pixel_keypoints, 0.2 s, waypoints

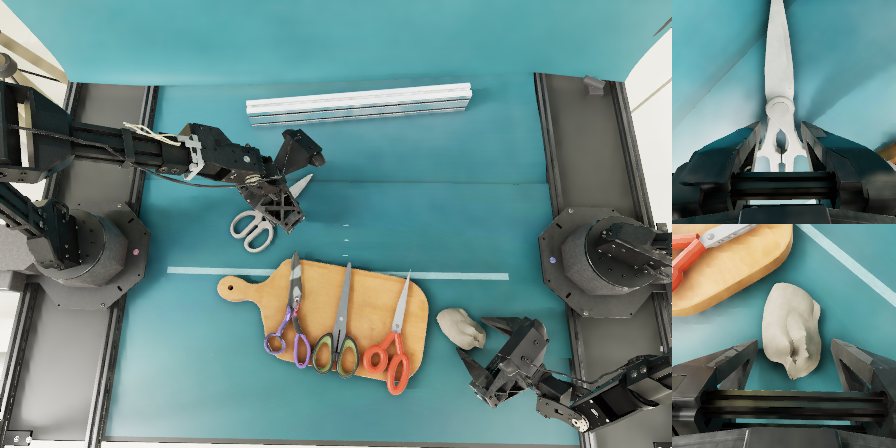R 248 202 763, -53 -29 80, 70 -68 21, 68. L -123 -30 839, 4 28 96, 71 67 -22, 38. Camera 806, -1 -29 -96

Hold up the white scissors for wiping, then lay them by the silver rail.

R692725509618692509647643506 L426446504447491504430465503
